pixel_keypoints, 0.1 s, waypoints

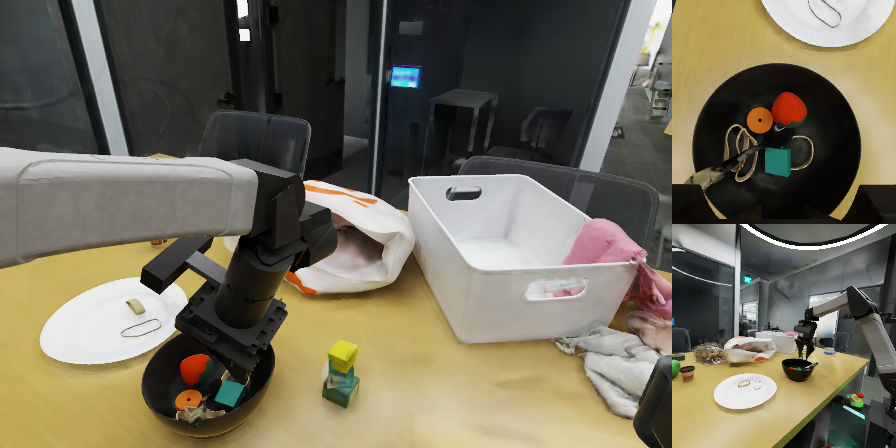R -109 178 502, -41 68 61, 34 -50 80, 38. Camera 483, 1 -89 -46

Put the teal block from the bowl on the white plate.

R422662569387765557411706559
